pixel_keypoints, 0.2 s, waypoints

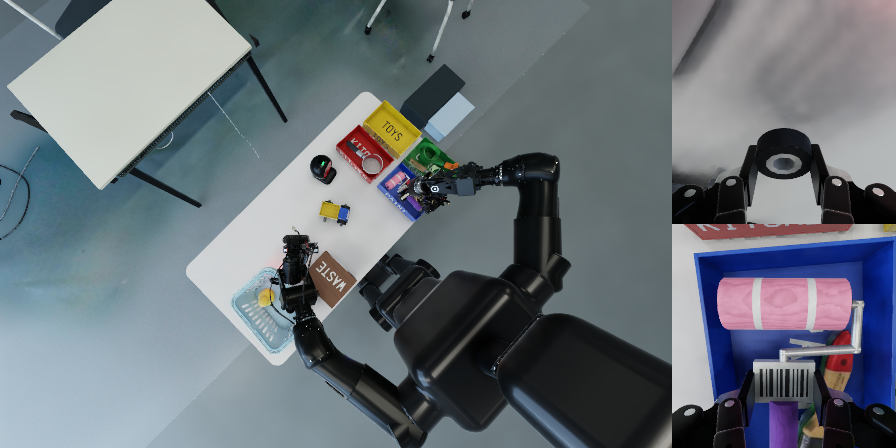R 297 -143 1002, -12 -3 99, 77 -64 7, 46. L -137 79 987, 0 -25 97, -100 -1 0, 41. Camera 1047, 0 -10 -100

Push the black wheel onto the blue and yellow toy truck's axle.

R579449527564456525568452522 L464543500466528500470528500
